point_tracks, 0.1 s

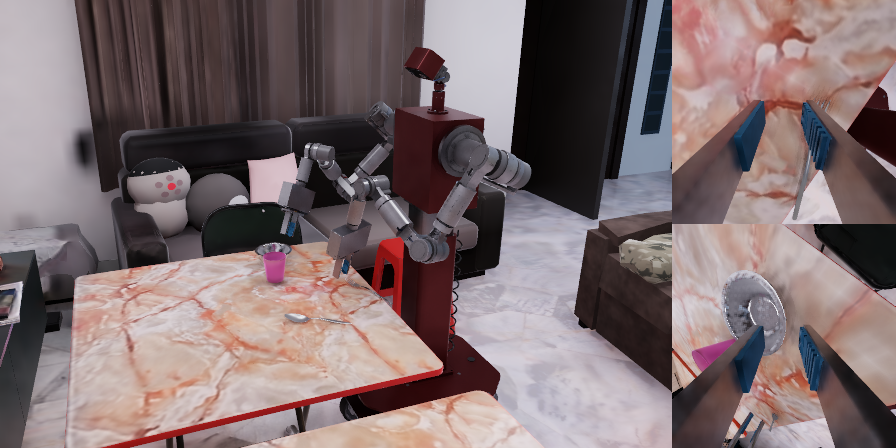R -171 26 2116, -26 96 -5, 51 18 84, 32. L 15 149 1878, -20 85 49, 65 -26 71, 32. Camera 834, 0 -94 -34
0: (296.6, 198.7, 2.122)
1: (283.4, 230.1, 2.094)
2: (291.9, 232.6, 2.138)
10: (348.9, 239.4, 1.820)
11: (346.2, 268.9, 1.897)
12: (335.4, 274.1, 1.860)

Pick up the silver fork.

0: (296.9, 199.5, 2.123)
1: (283.9, 231.0, 2.095)
2: (292.4, 233.4, 2.139)
10: (362.4, 241.4, 1.813)
11: (362.1, 272.3, 1.885)
12: (350.9, 277.1, 1.851)
